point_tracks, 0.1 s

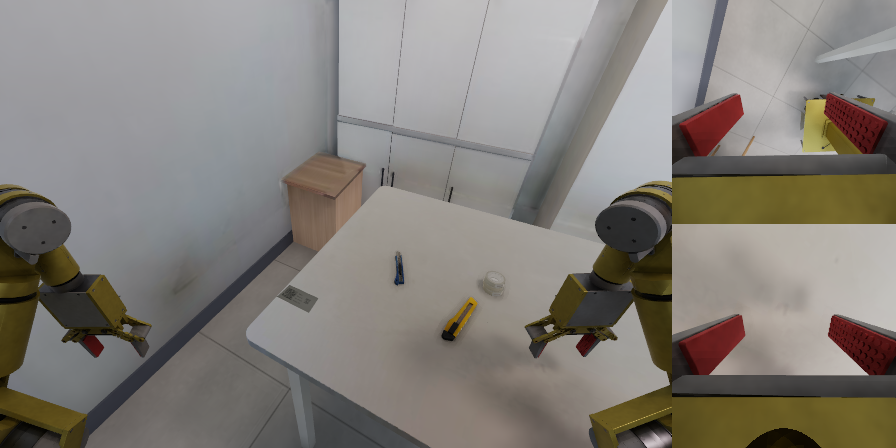R 435 253 631, 2 81 59, 100 -3 0, 83. L -424 255 636, 3 80 60, 100 -2 -2, 83. Base. Head 0 37. Camera 653, 0 -80 -61
0: (583.1, 313.5, 0.560)
1: (530.6, 353.2, 0.631)
2: (582.8, 351.7, 0.631)
10: (93.1, 314.5, 0.563)
11: (148.0, 352.2, 0.634)
12: (97.0, 352.5, 0.637)
base: (0.000, 0.000, 0.000)
head: (0.000, 0.653)

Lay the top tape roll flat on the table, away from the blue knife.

10: (93.1, 314.5, 0.563)
11: (148.0, 352.1, 0.634)
12: (97.0, 352.4, 0.637)
base: (0.009, 0.003, 0.020)
